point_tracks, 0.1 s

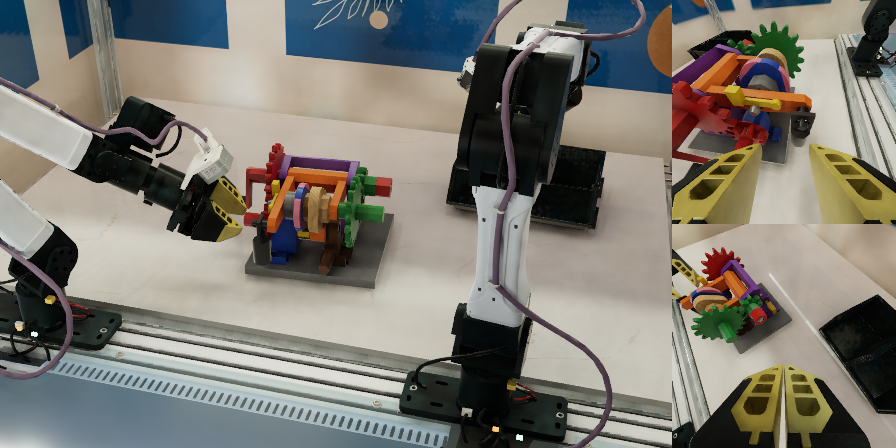R 193 -107 1237, -49 34 80, 74 -33 59, 0. L -144 -7 1263, 88 41 23, -5 57 -82, 45. Camera 756, 0 -85 -52
0: (527.9, 111.3, 1.140)
1: (466.9, 150.8, 1.231)
2: (475.9, 146.9, 1.242)
10: (160.1, 184.4, 1.235)
11: (233.8, 231.7, 1.236)
12: (240.1, 206.5, 1.289)

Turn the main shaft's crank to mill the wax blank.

0: (518.3, 112.1, 1.182)
1: (451.8, 145.8, 1.264)
2: (459.1, 141.1, 1.277)
10: (156.3, 170.7, 1.248)
11: (226.5, 221.4, 1.246)
12: (236.4, 194.7, 1.297)
